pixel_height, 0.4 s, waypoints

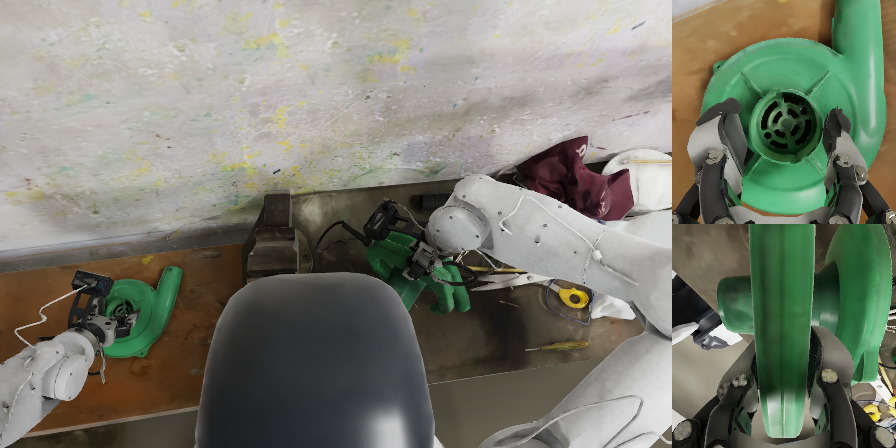R 135 1006 330, -27 96 -5, 52 19 84, 32. L -470 1151 285, 11 77 63, 98 3 -20, 64. Camera 1208, -1 92 39, 100 1 0

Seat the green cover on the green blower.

R410270189528479486468 L120310057500500500459
